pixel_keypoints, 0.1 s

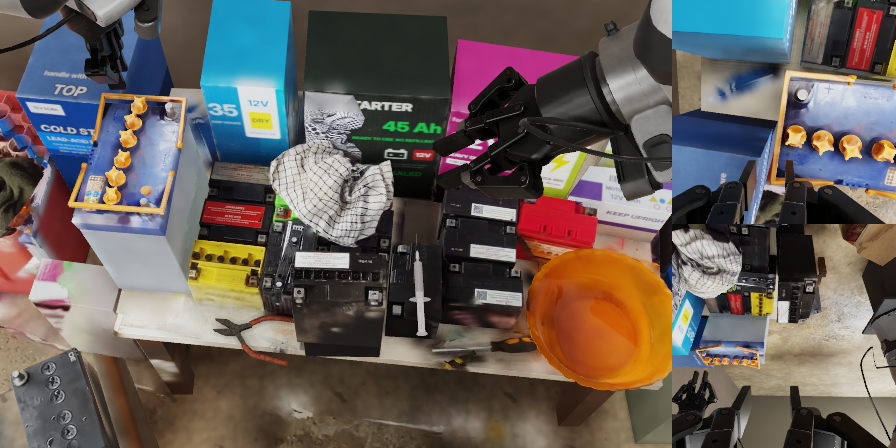R 112 -61 742, -74 33 59, -1 87 -49, 36. L -301 -208 1031, 0 46 89, 4 89 -46, 28. Camera 1049, -1 -49 -87

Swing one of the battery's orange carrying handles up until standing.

R723335500611373502614447499 L257193518278309512287266515
